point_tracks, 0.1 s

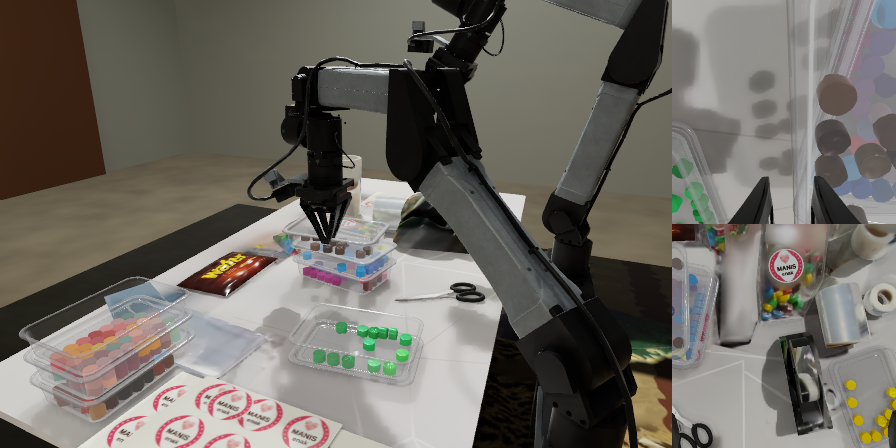R 190 -243 903, -43 76 49, 42 -31 85, 98. L -15 17 795, 2 96 29, 40 -28 88, 21. Camera 394, 0 -94 -33
0: (469.6, 39.5, 0.844)
1: (426.4, 101.1, 0.852)
2: (441.1, 96.2, 0.953)
10: (325.2, 163.7, 0.760)
11: (332.1, 230.3, 0.813)
12: (322.3, 237.3, 0.777)

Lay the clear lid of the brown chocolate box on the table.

10: (325.1, 163.5, 0.760)
11: (331.8, 230.1, 0.813)
12: (322.3, 236.9, 0.778)
